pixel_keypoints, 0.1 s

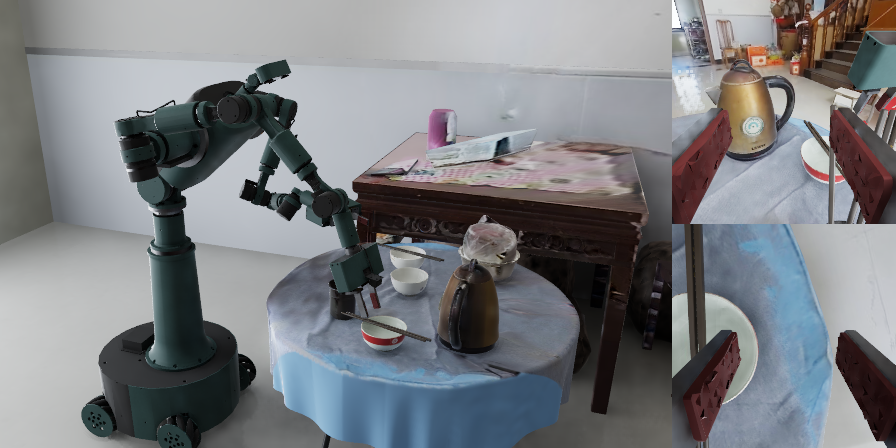R 83 204 1546, 29 95 13, -58 28 -76, 45. L 62 -2 1798, 64 33 -69, -77 22 -60, 45. Camera 880, 0 -94 -34

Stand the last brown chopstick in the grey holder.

R520556502542616503525633500 L499465500518488502533482499
